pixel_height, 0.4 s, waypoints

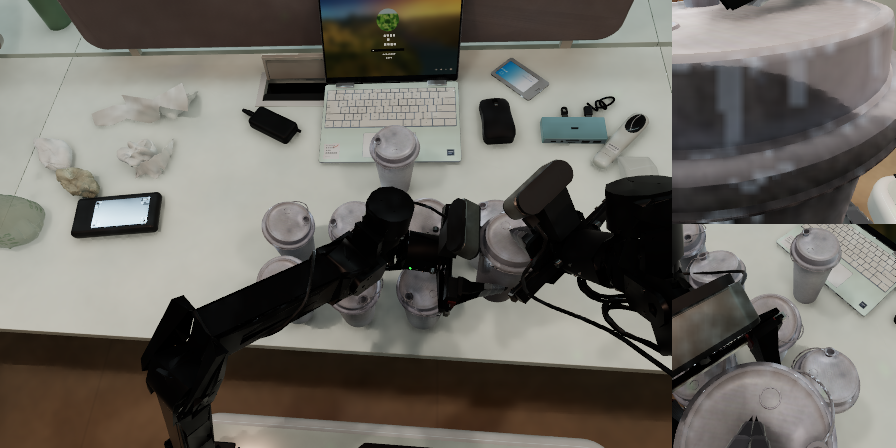R 162 618 292, -50 65 57, 75 0 66, 0. L 152 713 292, 97 18 -16, -15 -5 -99, 68. Camera 930, -10 88 46, 99 11 0

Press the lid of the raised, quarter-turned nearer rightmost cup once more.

R517241302496500499500 L500265222501502498482
